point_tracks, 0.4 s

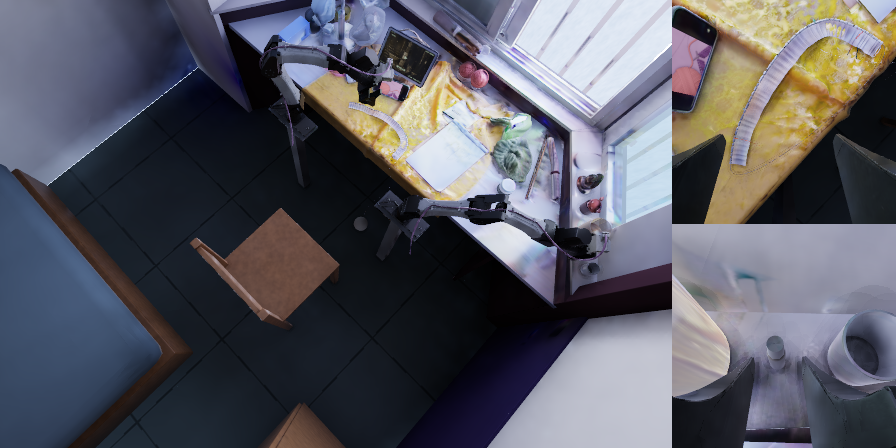R 958 111 1574, 91 27 30, -18 94 -28, 38. L 152 -521 1649, 69 26 68, -7 95 -29, 86. Camera 1650, 0 -29 -96
0: (562.8, 245.0, 1.538)
1: (586.4, 245.7, 1.582)
2: (586.2, 260.4, 1.566)
10: (354.3, 79.1, 1.567)
11: (373.3, 105.6, 1.633)
12: (374.4, 82.7, 1.664)

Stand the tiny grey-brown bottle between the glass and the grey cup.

0: (556.4, 239.5, 1.495)
1: (580.8, 239.9, 1.540)
2: (580.6, 255.2, 1.523)
10: (354.2, 79.1, 1.567)
11: (373.3, 105.6, 1.633)
12: (374.3, 82.7, 1.665)
